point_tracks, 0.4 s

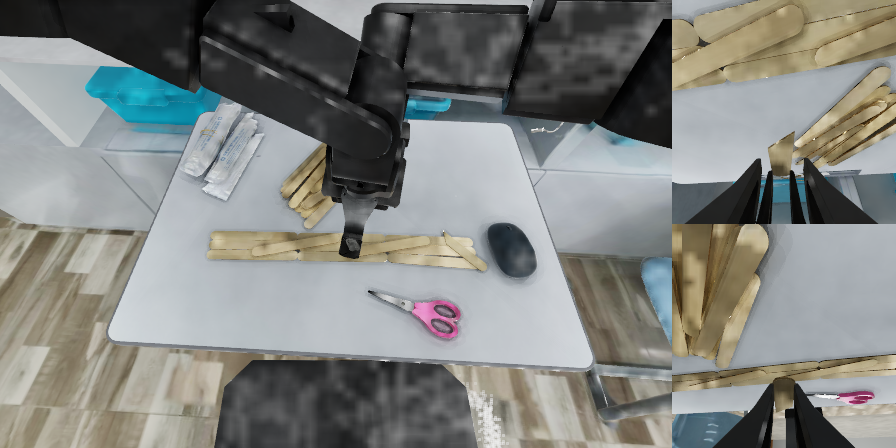R 50 -74 491, -8 78 62, 98 18 -10, 15. L 42 -50 474, 8 13 99, -98 -17 10, 32. Base. Camera 461, 0 -50 -86
0: (378.3, 103.8, 0.416)
1: (355.8, 177.2, 0.492)
2: (377.0, 180.7, 0.489)
10: (364.0, 168.7, 0.355)
11: (346.4, 189.9, 0.476)
12: (379.1, 195.3, 0.471)
base: (0.000, 0.000, 0.000)

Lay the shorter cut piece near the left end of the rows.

0: (378.2, 103.8, 0.415)
1: (357.3, 177.5, 0.492)
2: (375.3, 180.5, 0.489)
10: (362.1, 175.6, 0.362)
11: (343.8, 194.9, 0.483)
12: (376.9, 201.0, 0.478)
base: (0.000, 0.000, 0.001)
